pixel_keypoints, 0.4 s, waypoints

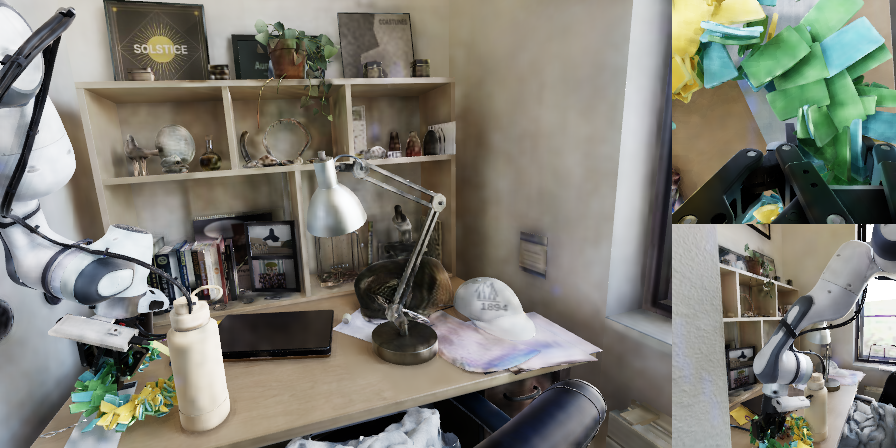R -487 339 711, -23 96 14, -97 -23 -3, 41. Camera 490, -7 -98 -19

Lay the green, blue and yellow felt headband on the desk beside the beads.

R287676516285753513274750515
